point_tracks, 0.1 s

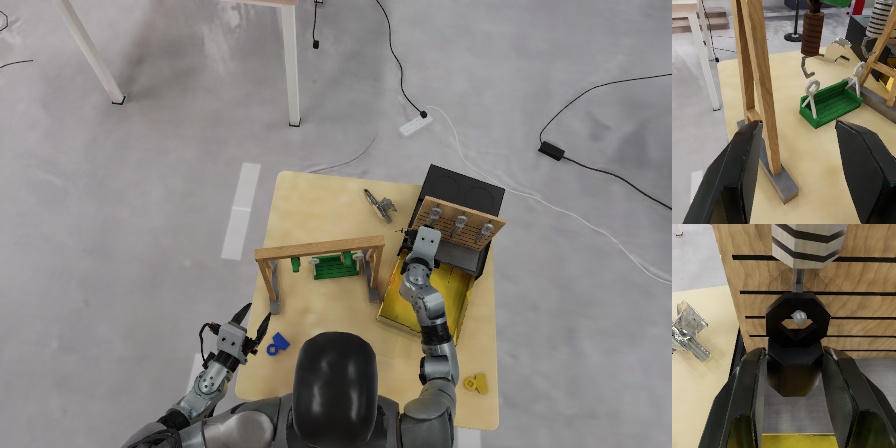R 215 30 1035, 29 -60 75, 95 31 -12, 28. L -166 189 912, 44 -72 54, 89 41 -17, 42. Camera 1073, 2 -42 -91
0: (417.7, 270.0, 0.945)
1: (415.2, 233.5, 1.038)
2: (434.3, 239.6, 1.032)
10: (226.1, 362.6, 0.847)
11: (271.1, 318.9, 0.906)
12: (246.1, 305.9, 0.917)

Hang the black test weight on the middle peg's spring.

0: (418.4, 268.7, 0.941)
1: (421.3, 233.5, 1.032)
2: (429.3, 236.1, 1.030)
10: (226.1, 362.6, 0.847)
11: (271.2, 318.9, 0.906)
12: (246.0, 305.8, 0.917)
